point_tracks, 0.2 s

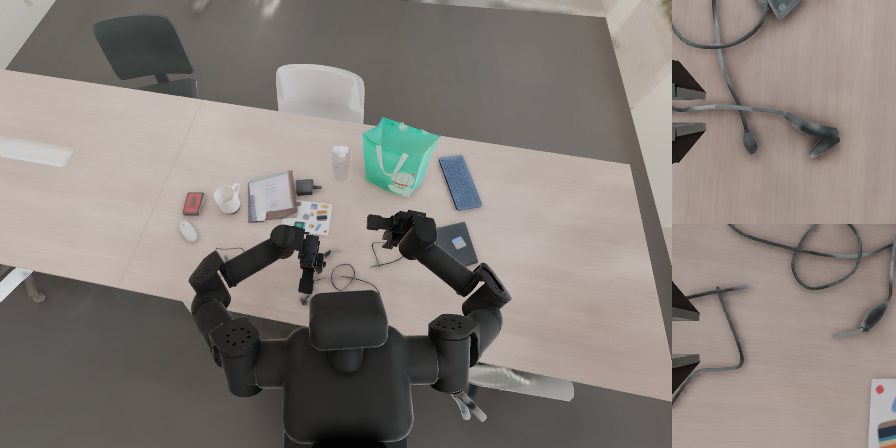R 189 67 1314, -24 39 89, 7 -91 41, 26. L -81 172 1315, 2 41 91, -99 -11 7, 18. Camera 1342, -1 -42 -91
0: (399.3, 230.1, 1.207)
1: (386.3, 247.6, 1.304)
2: (386.4, 236.4, 1.323)
10: (311.9, 259.4, 1.206)
11: (309.5, 269.0, 1.317)
12: (319.5, 270.2, 1.314)

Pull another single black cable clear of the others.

0: (399.4, 230.1, 1.207)
1: (386.3, 247.7, 1.304)
2: (386.5, 236.3, 1.323)
10: (310.5, 270.5, 1.203)
11: (307.6, 278.8, 1.314)
12: (318.8, 280.9, 1.310)
